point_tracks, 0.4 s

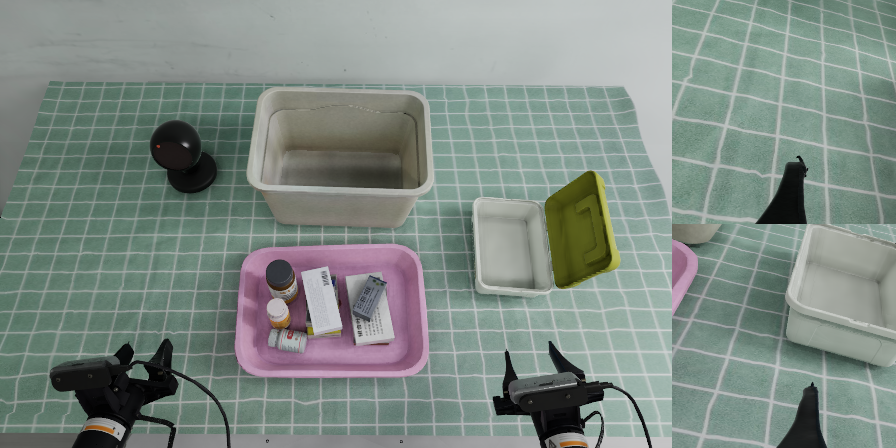R 296 200 735, -1 -62 78, 97 -21 -16, 60. L -290 193 739, 6 -55 83, 97 -15 -17, 60. Camera 862, 0 -46 -89
0: (560.0, 432.0, 0.641)
1: (504.1, 360.4, 0.741)
2: (558.0, 351.7, 0.729)
10: (110.7, 420.6, 0.639)
11: (169.7, 347.9, 0.732)
12: (122.3, 353.4, 0.746)

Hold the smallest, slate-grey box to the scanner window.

0: (559.7, 429.9, 0.634)
1: (501.6, 362.4, 0.738)
2: (550.6, 341.9, 0.713)
10: (138.9, 382.5, 0.632)
11: (210.4, 331.5, 0.728)
12: (165.5, 327.0, 0.748)
